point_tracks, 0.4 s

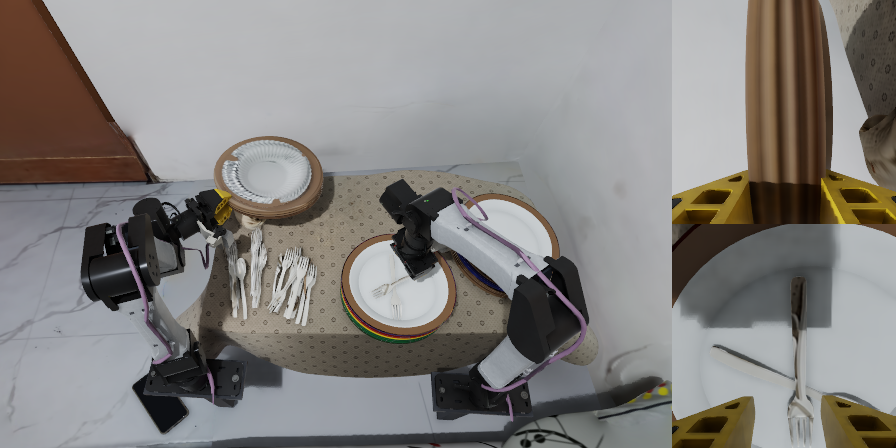R 164 89 928, 2 46 89, 47 78 -41, 34. L -261 -54 988, 75 -51 42, -7 57 82, 29. Camera 965, 2 -51 -86
0: (417.4, 240.9, 0.821)
1: (402.6, 253.8, 0.939)
2: (415.5, 273.4, 0.917)
10: (181.8, 227.1, 0.938)
11: (228.7, 207.5, 1.008)
12: (225.6, 194.8, 0.968)

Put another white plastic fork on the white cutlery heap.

0: (417.0, 242.1, 0.822)
1: (402.9, 256.7, 0.938)
2: (416.2, 275.8, 0.915)
10: (181.9, 227.1, 0.938)
11: (228.0, 203.9, 0.996)
12: (226.7, 198.8, 0.980)
